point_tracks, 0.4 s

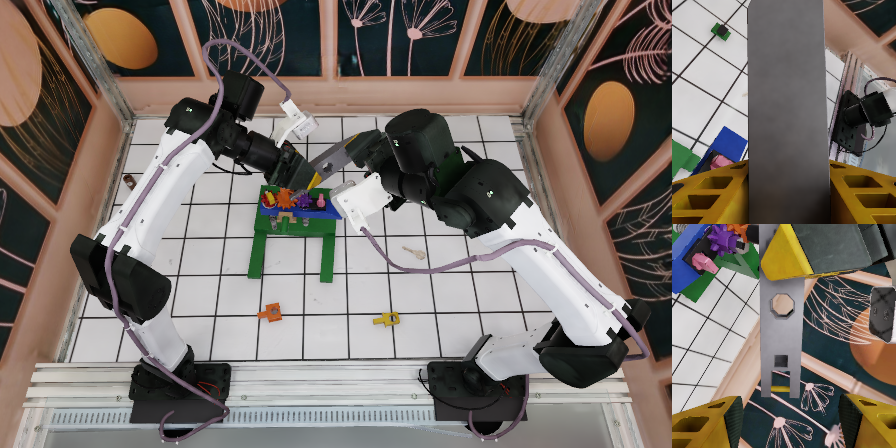R 43 -99 715, -49 -29 82, -50 -68 -54, 51. L -42 -86 791, 81 32 49, 34 43 -84, 28. Camera 967, 1 -49 -87
0: (408.9, 178.0, 0.616)
1: (372.6, 179.0, 0.734)
2: (352.3, 146.2, 0.696)
10: (252.4, 149.5, 0.732)
11: (316.6, 181.0, 0.771)
12: (308.7, 172.0, 0.811)

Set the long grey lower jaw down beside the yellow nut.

0: (408.8, 178.2, 0.616)
1: (372.6, 179.3, 0.734)
2: (352.1, 146.1, 0.696)
10: (251.6, 149.0, 0.717)
11: (316.1, 178.1, 0.762)
12: (313.3, 174.2, 0.779)
